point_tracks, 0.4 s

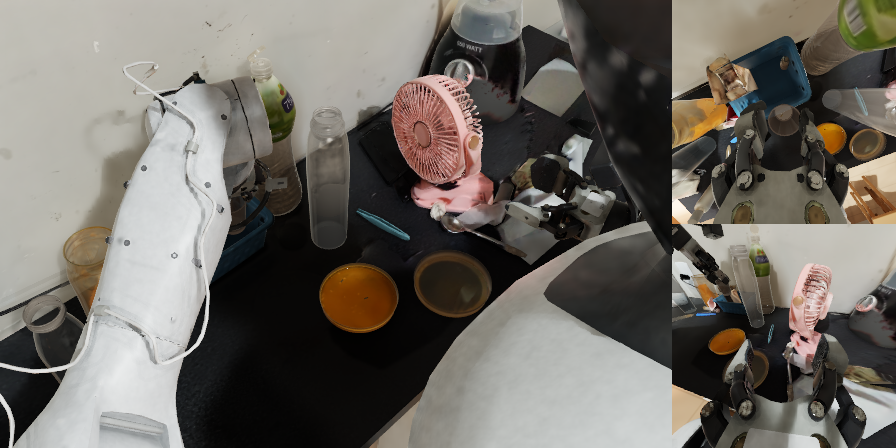R 253 -51 808, -84 -40 37, 54 -63 56, 85. L -145 -33 786, -12 21 97, 93 -31 19, 42. Camera 717, 0 -66 -75
0: (611.6, 222.0, 0.765)
1: (507.6, 210.6, 0.779)
2: (536.2, 164.4, 0.838)
10: (220.2, 171.4, 0.670)
11: (248.9, 191.6, 0.792)
12: (203.3, 205.8, 0.780)

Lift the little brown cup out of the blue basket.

0: (611.6, 221.7, 0.765)
1: (507.4, 210.6, 0.779)
2: (536.2, 164.1, 0.838)
10: (226.5, 236.2, 0.641)
11: (265.9, 249.8, 0.760)
12: (218.6, 255.8, 0.758)
